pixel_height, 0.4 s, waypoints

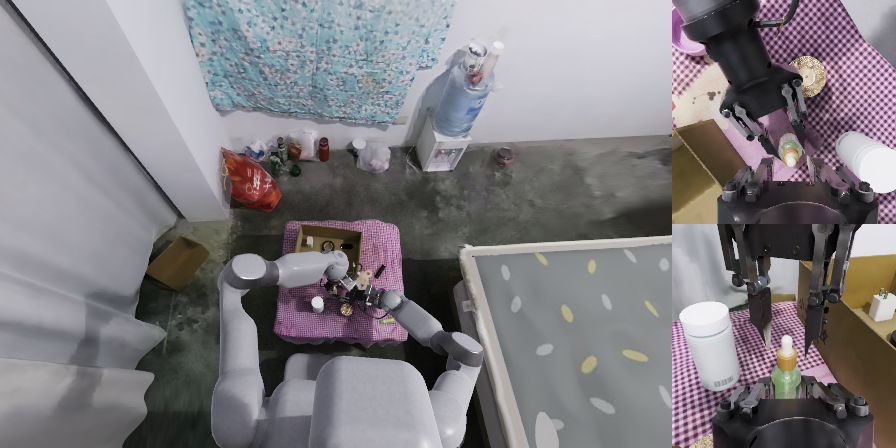R 17 1409 389, -82 50 28, 33 0 94, 30. L 22 1356 387, 0 100 0, -68 0 -73, 36. Camera 1446, 2 89 46, 100 -2 0

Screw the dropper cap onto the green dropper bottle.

R333291037500500500495 L334288084500492500501
